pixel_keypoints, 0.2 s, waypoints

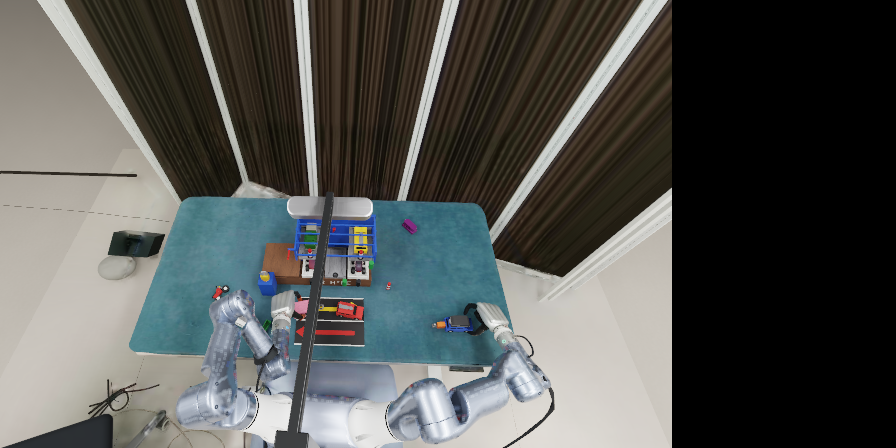R 470 350 1250, -71 39 59, 1 -83 56, 59, tips -25 88 119, -39 136 135, -34 77 77, -48 82 64, -65 80 58. L -122 303 1257, 56 36 75, -22 -80 56, 43, tips -5 95 121, 12 128 148, 13 82 72, 32 78 72, 49 80 66. Camera 1273, 0 -57 -82

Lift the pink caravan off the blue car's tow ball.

R664635500633665497629628502t500501499i500500500 L444616500465617497467636503i500500500
